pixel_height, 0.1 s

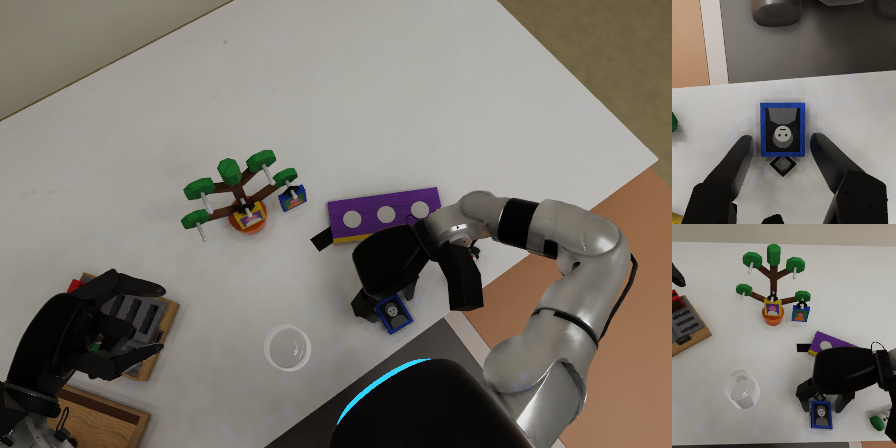R 82 748 112, 13 96 -23, -87 0 -50, 54, tips -4 66 147, -1 135 144, -47 55 75. L -219 546 69, 99 11 8, -8 -4 100, 55, tips 14 70 136, 15 140 133, 55 59 66. Camera 765, -1 95 32, 100 1 0

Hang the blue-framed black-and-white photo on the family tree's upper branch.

R390308011500500500508t500501500i500499500 L156318220500500500507t500501500i500499500m500500500
